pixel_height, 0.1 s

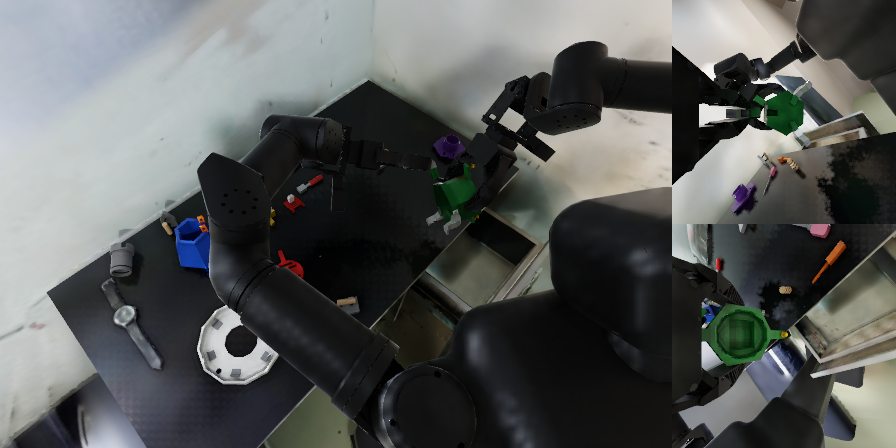R 260 624 477, -45 80 -40, 22 -34 -92, 84. L 189 571 534, 99 12 -8, -4 75 66, 14. Camera 767, 1 83 56, 100 -1 0

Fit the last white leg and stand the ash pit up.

R456201143500500500459 L425168192500500500486
